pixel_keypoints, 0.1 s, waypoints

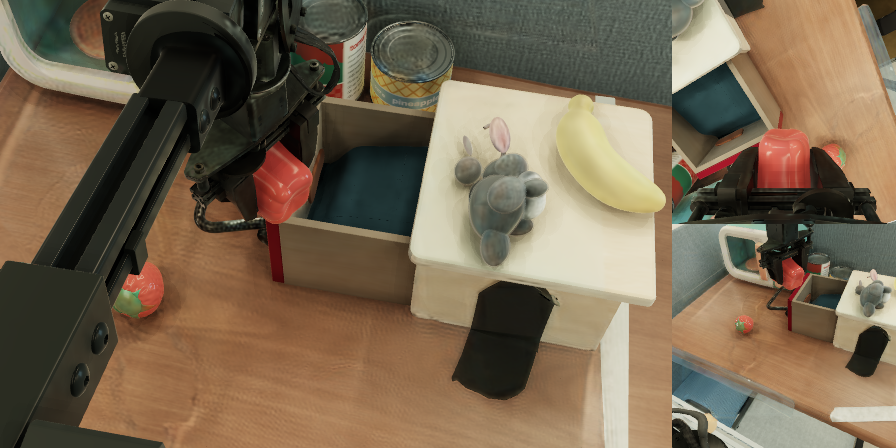R -41 -30 525, 1 51 86, -65 65 -38, 41. Camera 579, 0 -54 -84

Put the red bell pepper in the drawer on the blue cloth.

R465201539492377526447454532
